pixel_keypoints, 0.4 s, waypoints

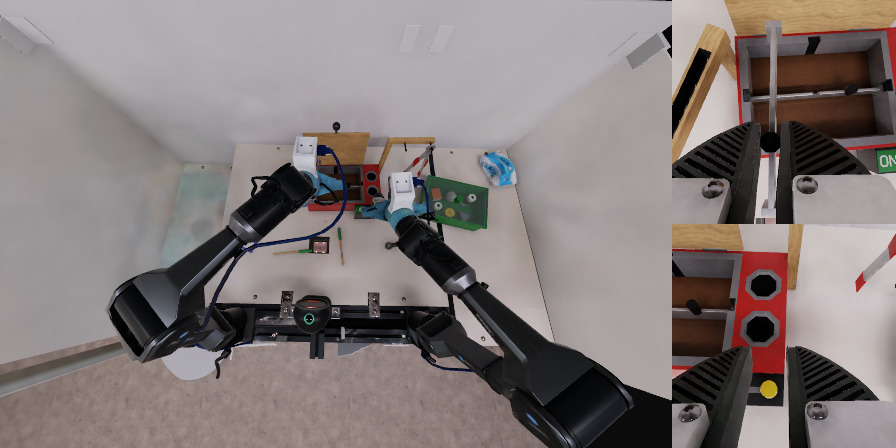R 145 -79 592, -5 -46 88, 100 -7 2, 21. L -58 -116 562, 6 -26 96, 100 5 -5, 12. Camera 691, 1 -28 -96

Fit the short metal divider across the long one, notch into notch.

R593513414567478422578476423 L496438590502434574495435572
